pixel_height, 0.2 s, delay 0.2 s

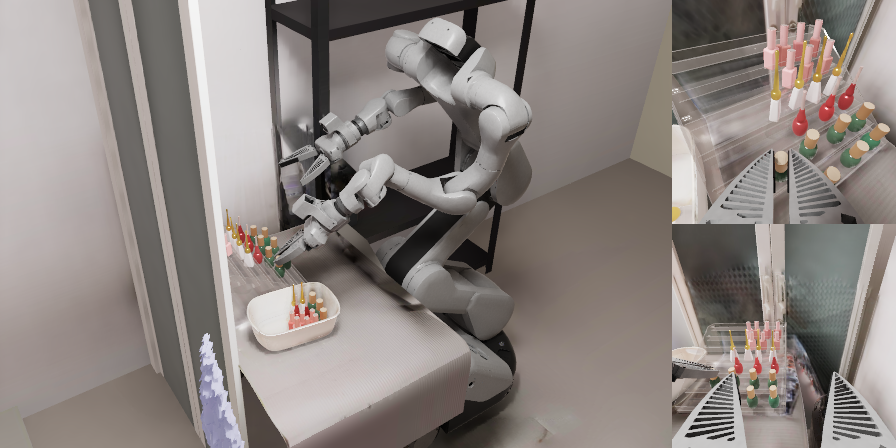R -131 1049 1809, -79 35 -51, -53 2 85, 119. L -158 1172 1542, -71 70 0, 1 0 100, 17. Camera 1272, 0 56 83, 100 0 0

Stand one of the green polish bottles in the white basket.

L280259097501500499491
